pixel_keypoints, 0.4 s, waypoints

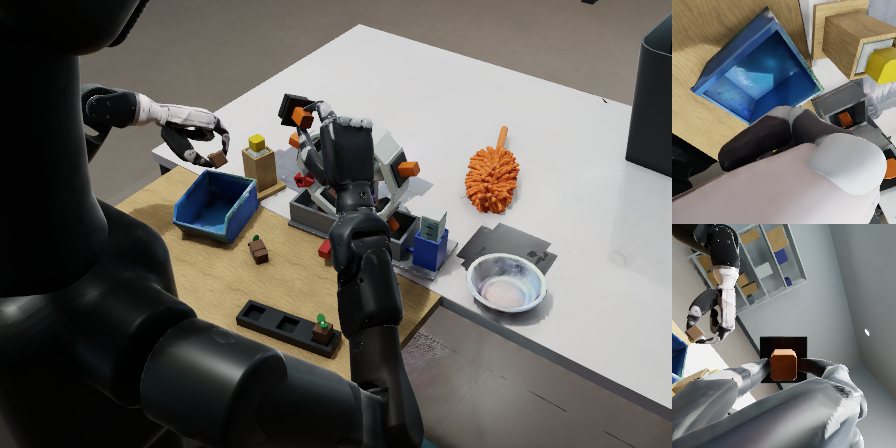R -47 -153 964, -69 -54 48, 35 -83 -44, 19, tips -14 91 166, -12 129 173, -20 99 121, -39 101 117, -57 106 111. L -209 -110 1184, 45 82 35, 79 -54 27, 17, tips 8 103 163, 7 144 175, 24 114 117, 31 107 108, 55 106 110. Camera 834, -2 -76 -65

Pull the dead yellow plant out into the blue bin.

R529404500468351496472333504 L348341536380430524370437526t500500500l500500500
